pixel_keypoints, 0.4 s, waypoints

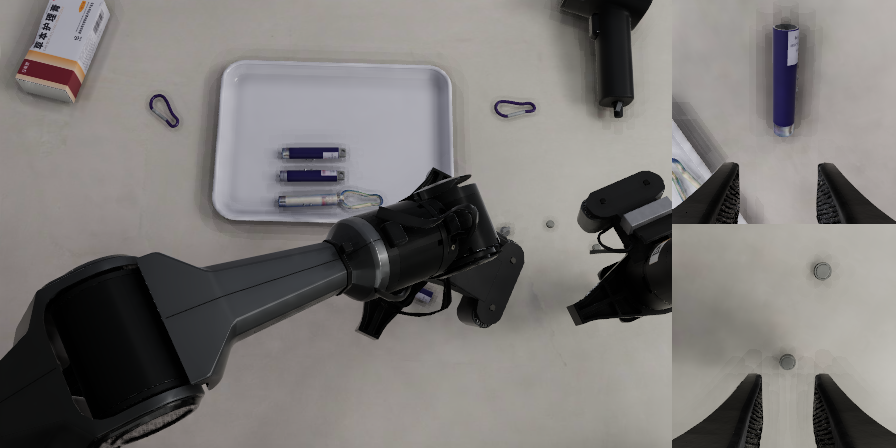R 288 66 847, -7 22 97, 91 -38 15, 23. L 53 39 822, -14 18 97, -43 88 -22, 33. Camera 856, 1 -33 -94

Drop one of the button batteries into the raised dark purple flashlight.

R826570527758608524789586523 L587550560543614549565541552
